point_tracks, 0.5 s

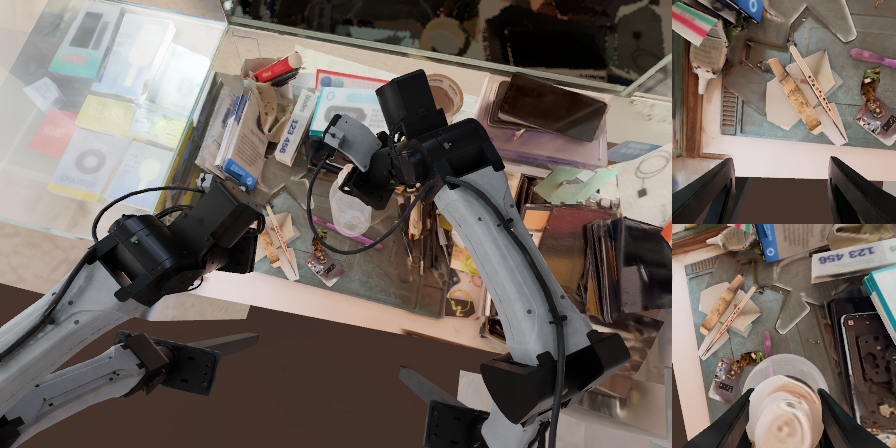R 24 -74 609, -50 5 86, 46 -83 31, 37. L -172 30 617, 3 -5 100, 99 14 -2, 60. Camera 776, 0 -25 -97
0: (397.6, 166.0, 0.505)
1: (342.8, 193.3, 0.600)
2: (358.4, 165.9, 0.618)
10: (206.2, 250.7, 0.498)
11: (256.9, 245.0, 0.617)
12: (210.1, 238.3, 0.618)

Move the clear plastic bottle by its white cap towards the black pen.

0: (441.7, 232.7, 0.446)
1: (373.7, 228.7, 0.544)
2: (392.5, 206.2, 0.554)
10: (206.2, 250.8, 0.498)
11: (257.0, 245.1, 0.617)
12: (209.9, 238.3, 0.618)
